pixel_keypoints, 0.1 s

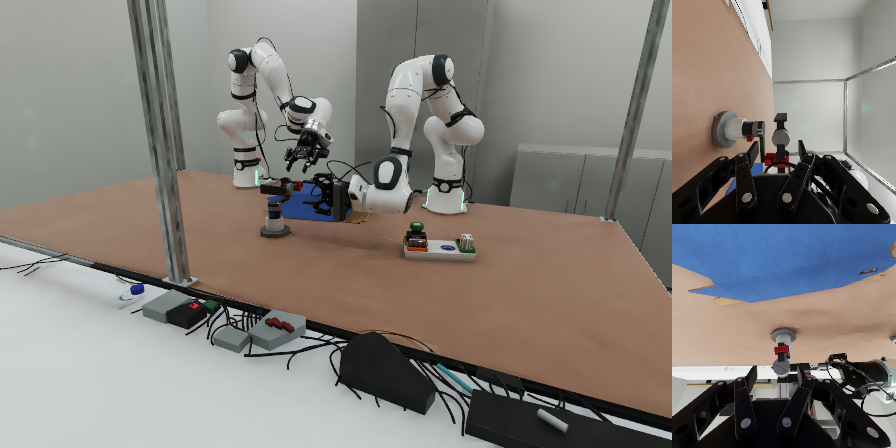R -155 -209 1513, -30 86 -41, 91 13 -39, 68. L -104 -108 1313, -94 -12 33, 1 -95 -31, 68. Camera 487, 0 -95 -32

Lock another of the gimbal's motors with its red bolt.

R468390498450425493468427498 L503455501470432502471469502
